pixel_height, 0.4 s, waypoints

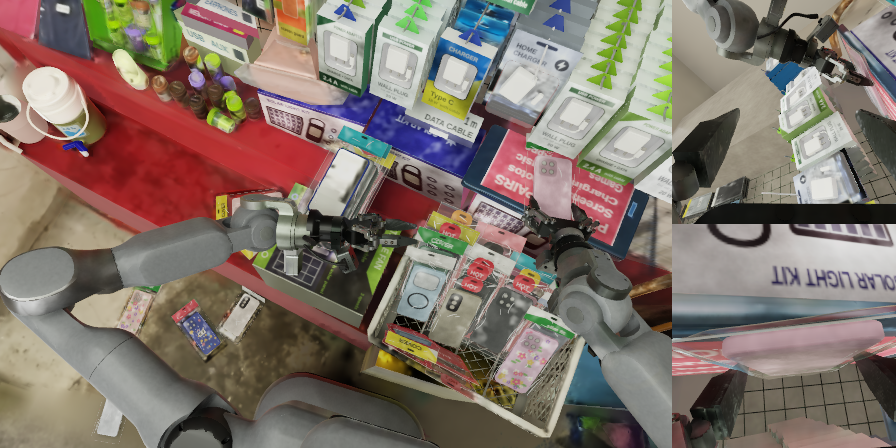R 438 884 347, 16 57 80, -98 0 19, 82. L 141 799 252, 99 -12 -10, 16 81 57, 88. Camera 1392, 0 95 32, 100 0 0

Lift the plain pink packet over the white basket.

R552202507500500500459 L415234593500500500501
